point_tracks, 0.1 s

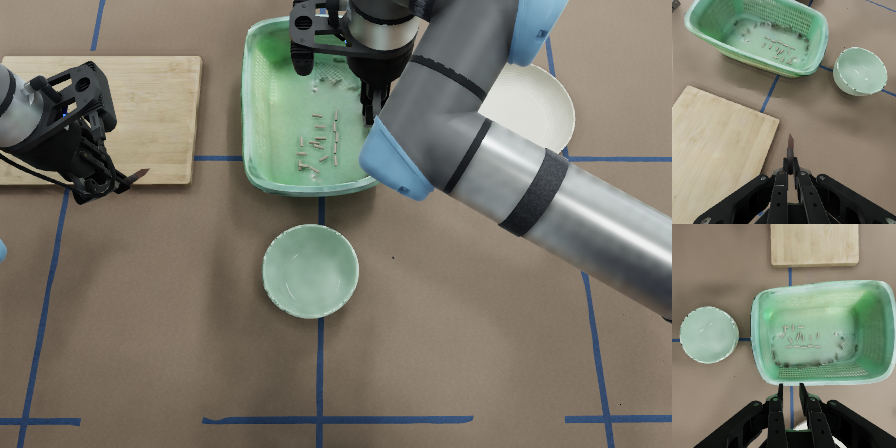R 47 -151 739, -1 35 94, 1 -94 35, 26. L -301 -57 757, 28 33 90, 35 84 -42, 11. Camera 796, 1 -35 -94
0: (378.3, 54.8, 0.627)
1: (371.3, 126.6, 0.731)
2: (370.7, 96.9, 0.747)
10: (53.6, 141.5, 0.649)
11: (120.1, 191.4, 0.751)
12: (116.0, 173.5, 0.764)

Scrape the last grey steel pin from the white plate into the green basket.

0: (378.2, 54.7, 0.626)
1: (371.2, 126.5, 0.731)
2: (370.7, 96.8, 0.747)
10: (6.8, 95.9, 0.674)
11: (63.6, 148.4, 0.782)
12: (57.3, 138.8, 0.789)
